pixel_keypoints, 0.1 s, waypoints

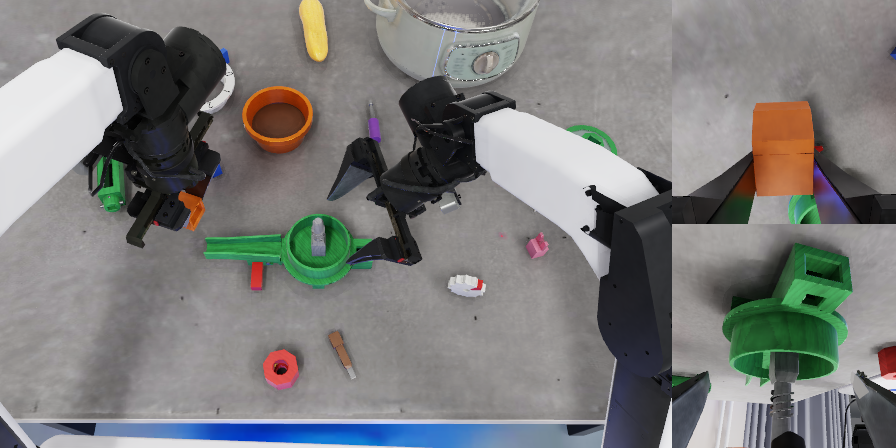R 9 3 711, -70 47 54, 26 87 -43, 88. L -171 -16 649, -3 46 89, 35 -83 44, 31. Camera 706, 2 -46 -89

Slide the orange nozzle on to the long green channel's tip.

R580431500497449501520563497 L323404526352476512346498533
